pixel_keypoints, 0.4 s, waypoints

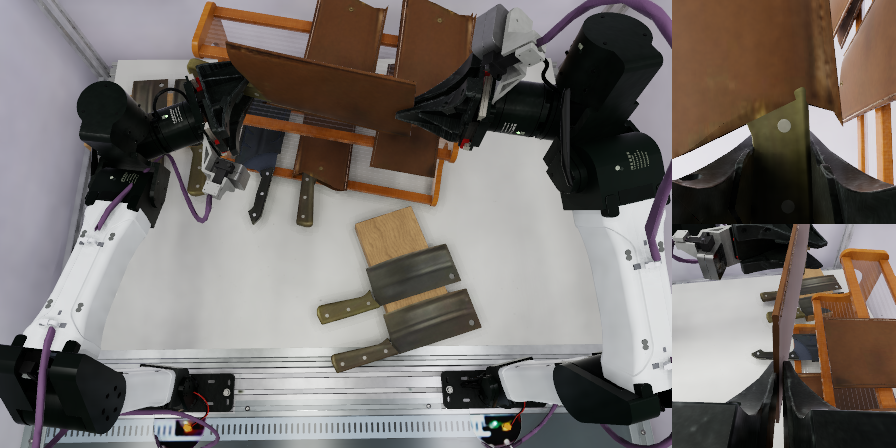R 86 -138 508, -97 -19 15, 23 -94 25, 5. L -114 -205 586, 94 -35 7, 3 26 97, 32. Camera 885, 1 -31 -95

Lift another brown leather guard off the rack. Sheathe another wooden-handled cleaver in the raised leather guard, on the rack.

R669355493565346490568324487 L336324485421290457418277508
